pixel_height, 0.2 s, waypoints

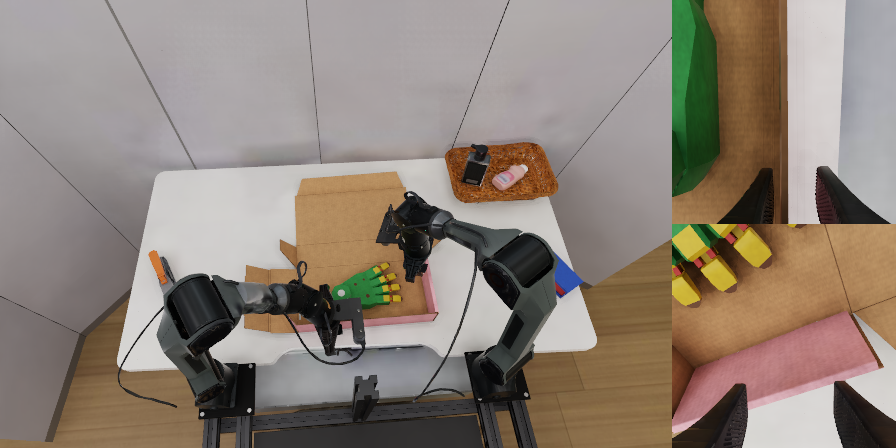R 186 943 408, 23 97 -7, 32 0 95, 47. L -21 1001 266, 29 96 0, 10 -3 -99, 23. Camera 1051, -2 88 48, 100 2 0

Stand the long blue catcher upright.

R438262114503509502503 L341319089502501497501
